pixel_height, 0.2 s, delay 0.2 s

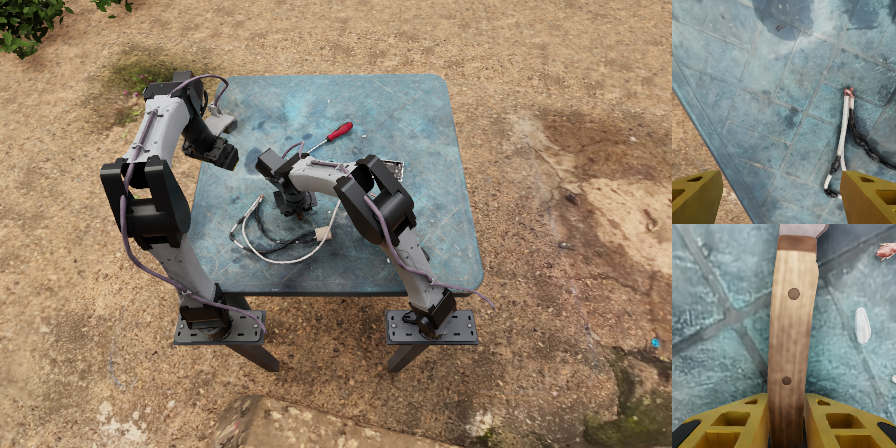R -127 872 519, -6 97 23, 96 -1 29, 16. L -313 727 573, 6 99 15, 92 0 -38, 60. Camera 885, -2 88 47, 100 2 0

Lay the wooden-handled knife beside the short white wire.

R297207015501501500523 L218161158500500500501
